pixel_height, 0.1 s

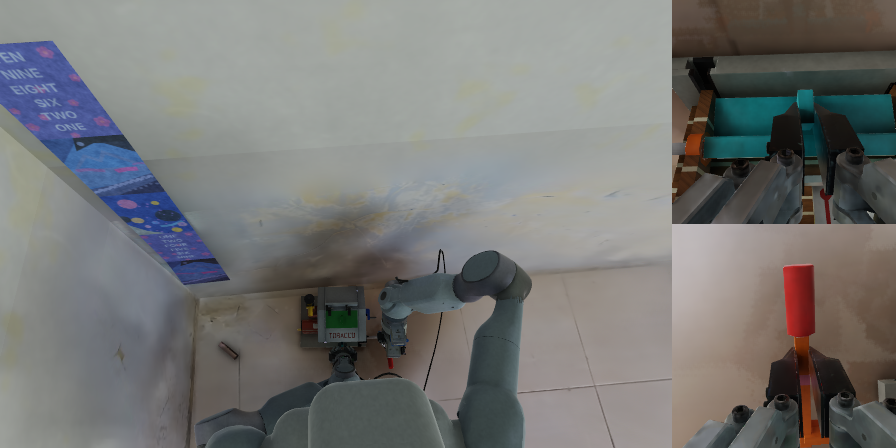R 169 1490 208, 1 94 -34, -100 0 -2, 8. L 11 1531 246, -1 84 55, -100 0 -2, 8. Camera 1572, -1 91 41, 100 1 0

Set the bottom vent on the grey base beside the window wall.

R386353081500500500492 L342343041500500500492
